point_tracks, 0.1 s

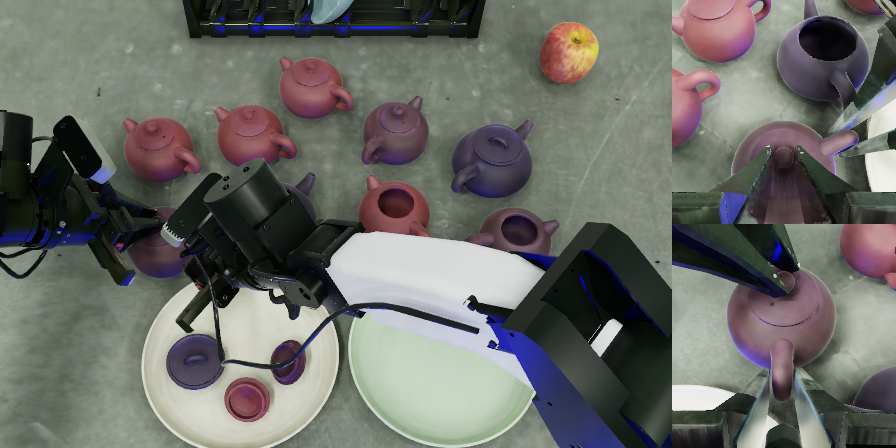R -143 37 778, -59 4 80, 54 -71 44, 14. L -195 -4 763, 58 2 82, 57 70 -42, 14. Camera 724, 1 -52 -85
0: (259.1, 258.2, 0.682)
1: (191.7, 270.9, 0.770)
2: (211.7, 247.3, 0.786)
10: (46.3, 217.1, 0.665)
11: (157.4, 231.8, 0.756)
12: (142.3, 209.2, 0.770)

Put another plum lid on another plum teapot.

0: (259.1, 258.2, 0.682)
1: (188.5, 274.7, 0.768)
2: (214.8, 243.7, 0.788)
10: (46.1, 217.4, 0.665)
11: (159.5, 236.5, 0.754)
12: (138.8, 205.4, 0.773)
